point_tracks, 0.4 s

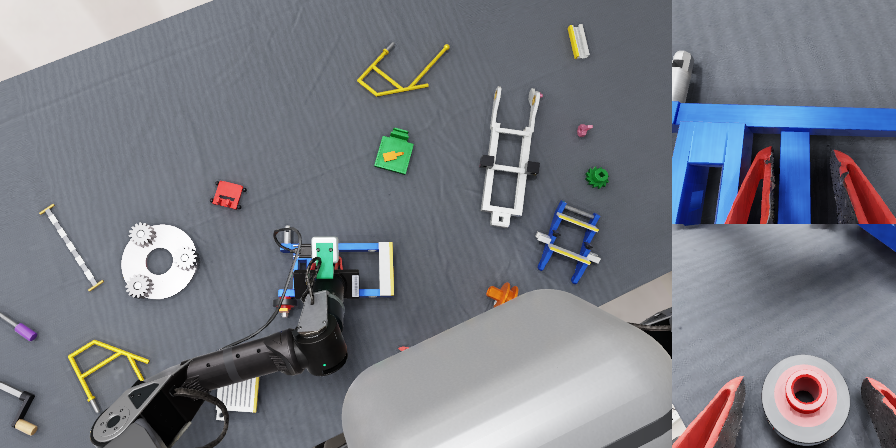R 115 253 873, -82 -16 55, 33 -92 22, 65. L -14 70 908, 4 -43 90, 100 -1 -4, 27. Camera 923, 0 -23 -97
0: (469.6, 394.6, 0.806)
1: (395.3, 395.0, 0.863)
2: (409.8, 346.9, 0.882)
10: (324.5, 300.8, 0.800)
11: (341.4, 262.8, 0.907)
12: (315.2, 262.9, 0.909)

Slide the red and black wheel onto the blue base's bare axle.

0: (467.9, 393.8, 0.808)
1: (397.4, 382.6, 0.870)
2: (405.3, 357.2, 0.880)
10: (323.6, 299.7, 0.803)
11: (333.0, 262.4, 0.911)
12: (321.9, 262.5, 0.912)
